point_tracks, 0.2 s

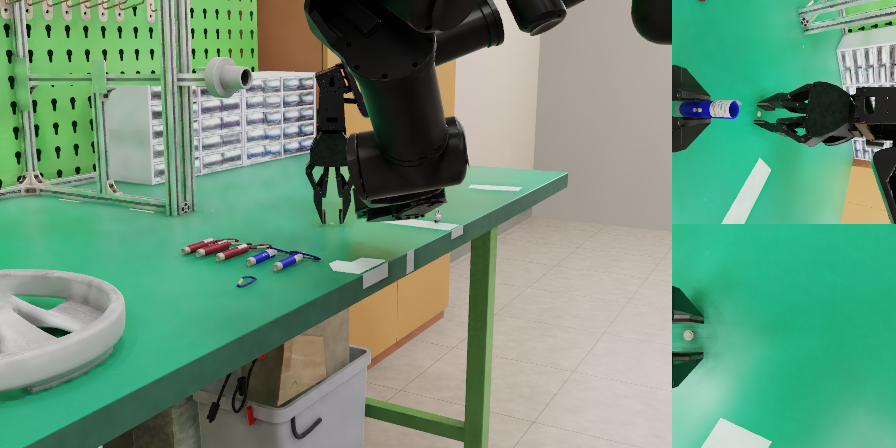R -6 -15 1368, 0 97 23, 100 -1 3, 23. L 43 -23 1193, -30 17 94, 95 -7 32, 13. Camera 297, 0 -98 -22
0: (332.4, 144.2, 1.341)
1: (319.5, 215.2, 1.368)
2: (345.2, 215.0, 1.369)
10: (395.7, 190.9, 1.081)
11: (375.9, 207.6, 1.198)
12: (355.1, 208.9, 1.188)

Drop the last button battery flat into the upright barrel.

0: (333.3, 146.4, 1.339)
1: (320.6, 217.7, 1.365)
2: (346.8, 217.4, 1.366)
10: (395.9, 190.9, 1.081)
11: (371.9, 207.8, 1.196)
12: (359.2, 208.6, 1.190)
